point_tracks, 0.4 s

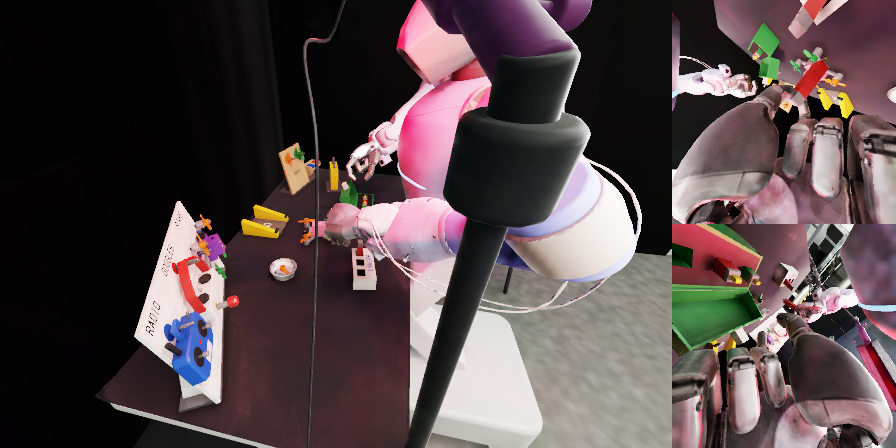R 87 -164 1051, -7 96 -27, 97 0 -25, 30, tips -52 -69 199, -48 -107 199, -28 -75 101, -8 -76 93, 11 -84 84. L 22 -1 819, 2 21 98, -100 -4 3, 15, tips -44 83 192, -44 106 191, -28 79 96, -7 80 91, 13 87 82. Camera 597, 0 -83 -55
0: (362.0, 148.6, 1.084)
1: (353.5, 178.5, 1.057)
2: (367.3, 178.0, 1.045)
3: (-0.052, -0.069, 0.199)
4: (-0.048, -0.107, 0.199)
5: (-0.028, -0.075, 0.101)
6: (-0.008, -0.076, 0.093)
7: (0.011, -0.084, 0.084)
10: (344.2, 213.4, 0.702)
11: (337.7, 223.5, 0.820)
12: (350.2, 224.0, 0.819)
13: (-0.044, 0.083, 0.192)
14: (-0.044, 0.106, 0.191)
15: (-0.028, 0.079, 0.096)
16: (-0.007, 0.080, 0.091)
17: (0.013, 0.087, 0.082)

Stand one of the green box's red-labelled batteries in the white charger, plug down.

0: (364.9, 151.2, 1.086)
1: (356.2, 181.9, 1.067)
2: (370.5, 182.0, 1.058)
4: (-0.048, -0.106, 0.199)
5: (-0.028, -0.074, 0.101)
10: (349.3, 219.5, 0.695)
11: (345.3, 229.9, 0.813)
12: (354.7, 230.0, 0.811)
